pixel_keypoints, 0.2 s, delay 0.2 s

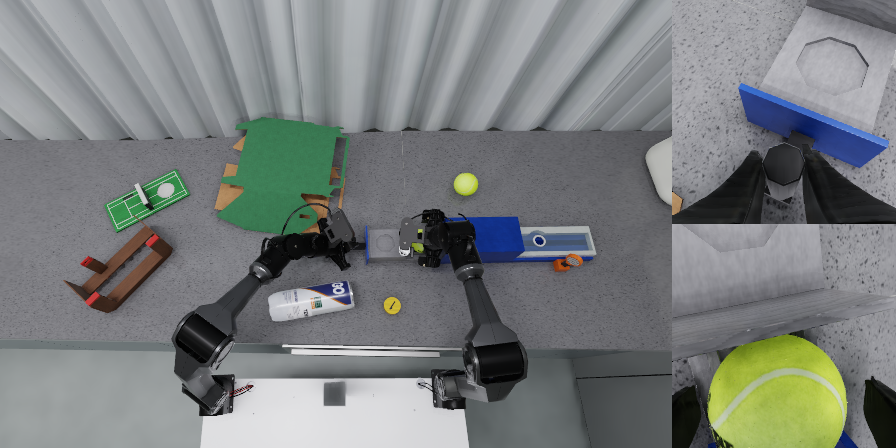R 236 42 1058, -5 9 99, 11 -99 10, 89. L 41 46 1054, 66 -4 75, 44 83 -34, 20. Camera 1056, 0 -38 -92

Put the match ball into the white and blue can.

R601521502585552502588498501 L484531500518533501513519499
